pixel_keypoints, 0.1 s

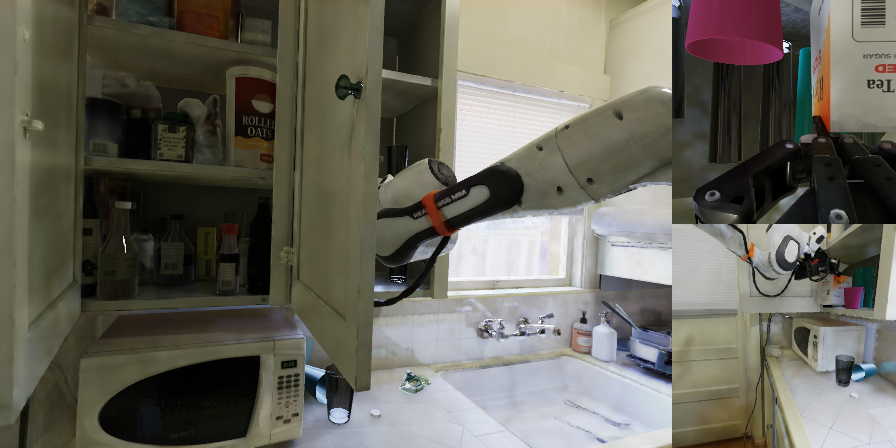R 3 28 835, -55 35 76, -81 -1 -58, 2. Camera 551, 4 -100 -2

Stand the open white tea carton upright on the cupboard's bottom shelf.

R521495532497517527492518533
